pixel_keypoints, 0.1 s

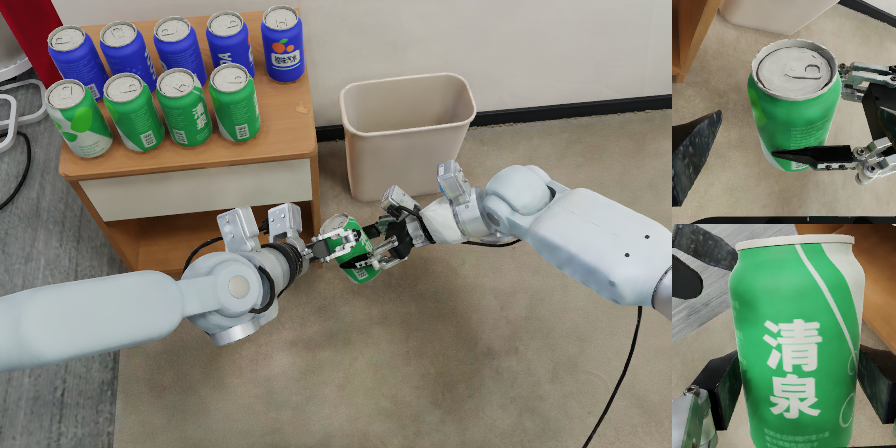R 21 48 1012, -83 29 48, 22 -62 75, 65. L -2 27 963, 46 -18 87, 82 -29 -49, 95. Camera 1193, 0 -51 -86

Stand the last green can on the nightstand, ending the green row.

R575512500510554516515529485 L469544525532507526481533519
